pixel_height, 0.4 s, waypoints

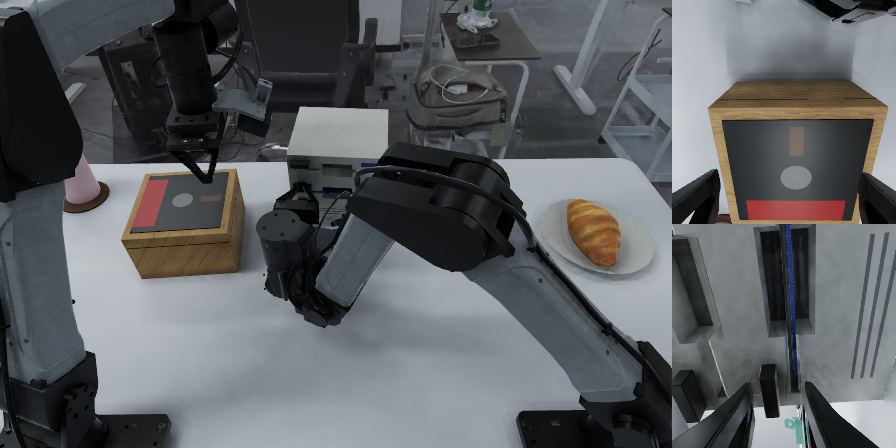R -65 490 553, 7 1 100, -5 100 -1, 31. L -195 393 532, 0 100 -2, 6 -2 -100, 81. Camera 563, -1 71 70, 100 2 0

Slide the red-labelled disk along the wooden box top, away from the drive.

R301200075500500499501 L215162160500500500499
